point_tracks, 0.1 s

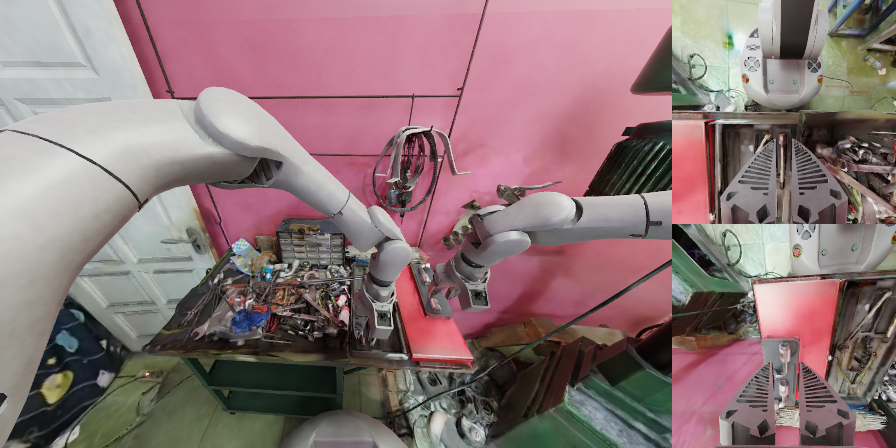R 337 232 612, 9 64 76, -99 0 12, 45. L 84 336 572, -10 86 51, -99 -10 -4, 24. Base. Camera 649, 0 -86 -50
0: (453.8, 279.9, 0.521)
1: (450.1, 295.7, 0.609)
2: (429.0, 294.8, 0.616)
10: (371.3, 309.7, 0.511)
11: (356.3, 333.8, 0.571)
12: (370.7, 334.8, 0.573)
base: (0.000, 0.000, 0.000)

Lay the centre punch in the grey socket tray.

0: (453.8, 280.0, 0.521)
1: (450.2, 295.7, 0.609)
2: (428.8, 294.8, 0.616)
10: (371.0, 309.0, 0.503)
11: (354.2, 333.6, 0.562)
12: (372.0, 334.9, 0.565)
